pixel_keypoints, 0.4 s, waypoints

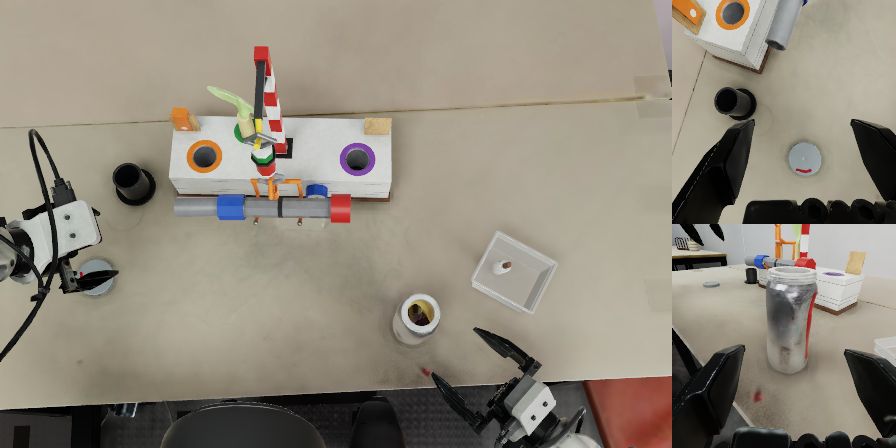R 154 164 845, -71 -65 26, 70 -68 22, 73. L -281 24 821, 48 -5 87, 35 93 -14, 72. Camera 924, 0 -29 -96

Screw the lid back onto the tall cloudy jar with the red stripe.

R698807502595745500647659503 L201532552273603551235516565
